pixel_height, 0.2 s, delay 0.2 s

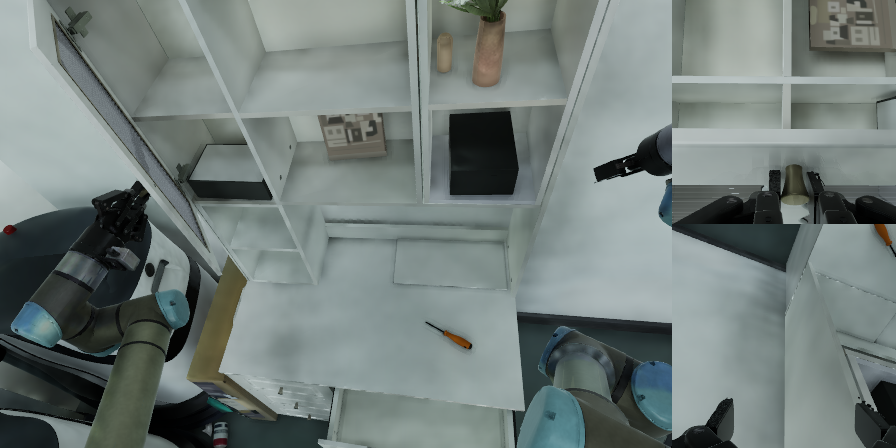R 453 709 586, -7 87 49, -98 1 -17, 87. L -509 561 559, 33 0 94, 0 100 0, 21. Camera 1388, -15 79 59, 98 18 0

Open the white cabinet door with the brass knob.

L130195828500502500479
